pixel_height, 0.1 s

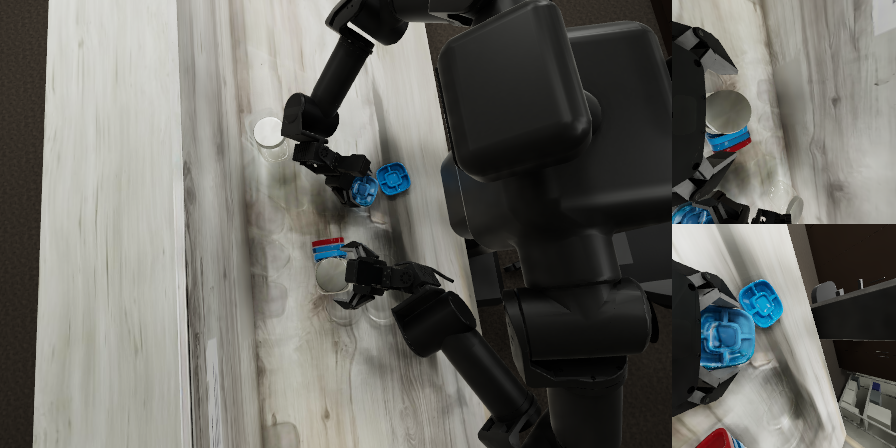R 83 989 285, 66 71 -25, -36 0 -93, 89. L 2 856 47, -76 64 10, 12 0 99, 107. Camera 1024, 0 98 19, 100 0 0

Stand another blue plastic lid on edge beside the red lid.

R364191035500501500489 L336275167499500500500
